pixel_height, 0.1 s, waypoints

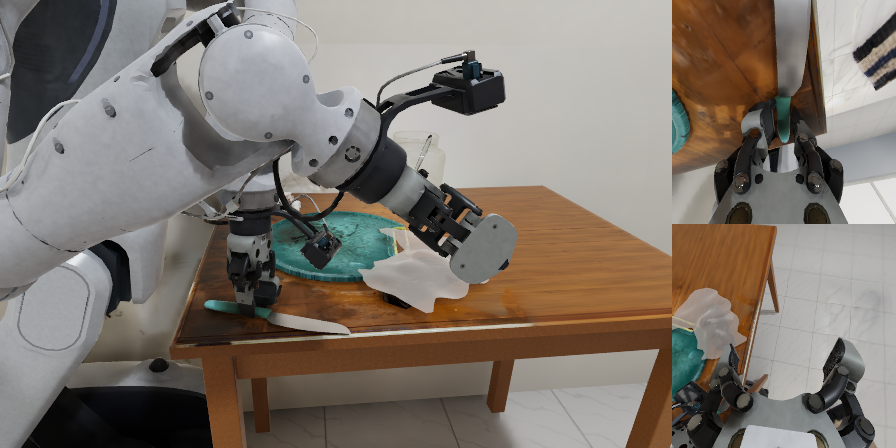R 129 172 387, 78 59 20, 25 0 -97, 121. L -119 349 540, -2 99 -10, -23 -10 -97, 17. Camera 364, 0 38 92, 100 0 0

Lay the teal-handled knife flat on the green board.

L251284049500499500491
